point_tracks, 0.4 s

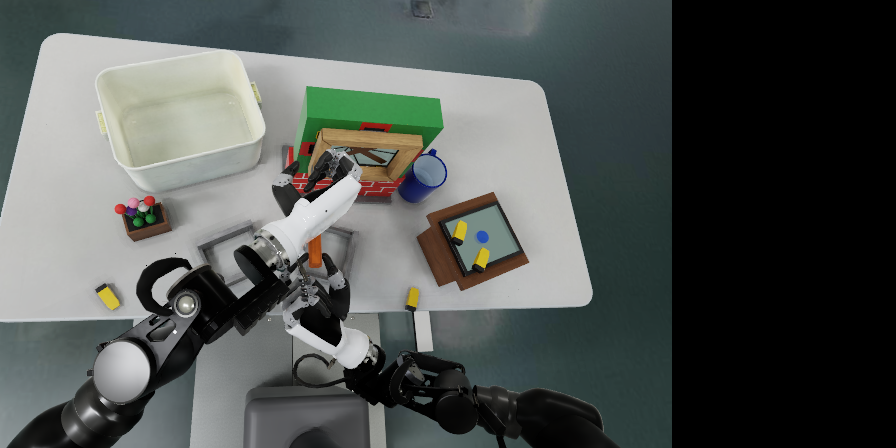R -29 44 564, 1 -99 11, -99 -3 -14, 17, tips -63 125 174, -72 165 192, -67 123 143, -86 121 132, -107 126 124. L -33 -84 580, -21 -66 72, 97 -7 22, 39, tips 30 108 191, 33 182 200, 40 128 150, 61 130 141, 82 136 135. Camera 748, 20 -31 -93
0: (313.7, 343.4, 0.551)
1: (328.5, 255.7, 0.567)
2: (302.0, 255.3, 0.562)
3: (-0.063, 0.125, 0.174)
4: (-0.072, 0.165, 0.192)
5: (-0.067, 0.123, 0.143)
6: (-0.086, 0.121, 0.132)
7: (-0.107, 0.126, 0.124)
10: (329.8, 219.5, 0.493)
11: (333.2, 164.6, 0.587)
12: (293.0, 166.1, 0.574)
13: (0.030, 0.108, 0.191)
14: (0.033, 0.182, 0.200)
15: (0.040, 0.128, 0.150)
16: (0.061, 0.130, 0.141)
17: (0.082, 0.136, 0.135)

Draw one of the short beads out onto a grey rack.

0: (313.7, 343.5, 0.551)
1: (322.4, 255.6, 0.566)
2: (308.1, 255.4, 0.563)
4: (-0.072, 0.165, 0.191)
10: (339.3, 217.8, 0.496)
11: (340.7, 163.6, 0.589)
12: (302.4, 164.5, 0.576)
